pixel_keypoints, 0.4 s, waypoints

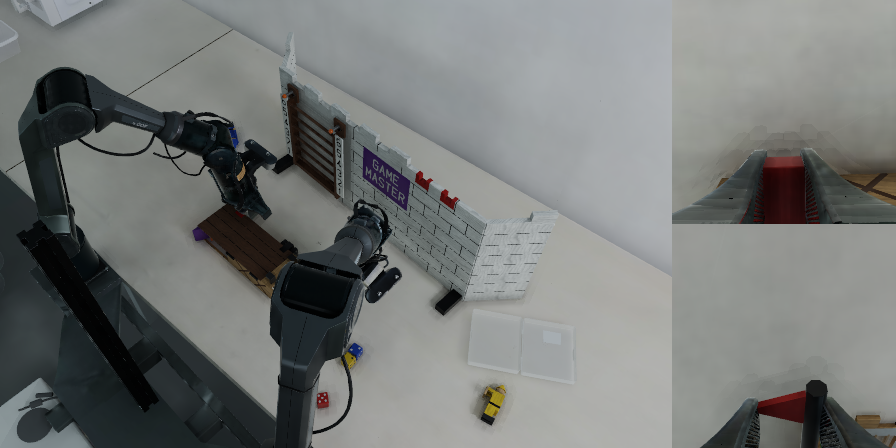R -2 96 1146, -23 39 89, -69 58 -43, 34. L -179 -29 1252, 13 49 86, 72 55 -42, 20. Camera 1010, -1 -61 -79

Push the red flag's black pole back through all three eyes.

R514541501502569495494579508 L397430499419485501408472499
